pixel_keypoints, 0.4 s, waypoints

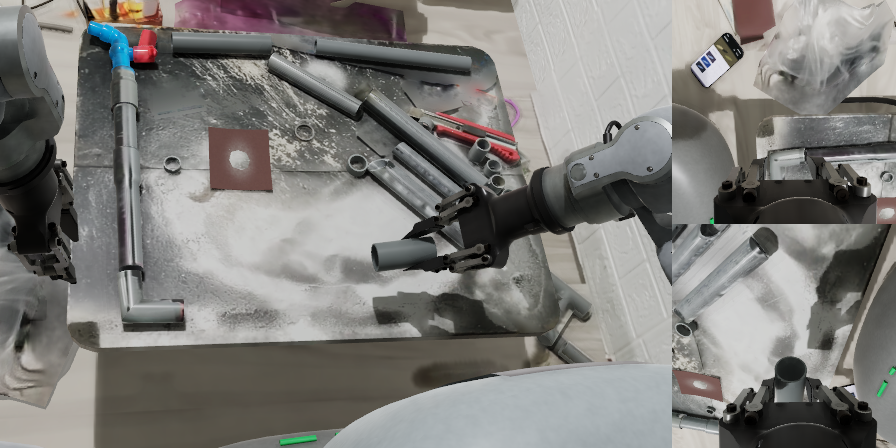R 83 34 889, -73 31 60, 17 94 -28, 32. L -256 31 755, -2 47 88, -11 -88 46, 44. Camera 841, 22 -47 -85

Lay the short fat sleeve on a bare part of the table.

R669537508572551502577600505 L198455500239502501236597499
